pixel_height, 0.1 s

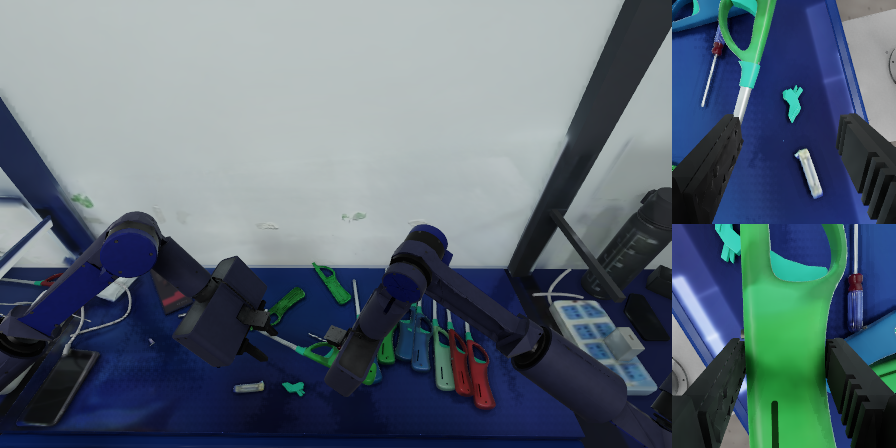R 14 584 266, -23 97 10, 47 2 88, 34. L -130 535 278, 49 87 -11, -22 0 -98, 41. Base. Camera 693, -1 67 74, 100 1 0

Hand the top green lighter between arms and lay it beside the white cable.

R340363110502484502466 L265343158500500500501 B500500500
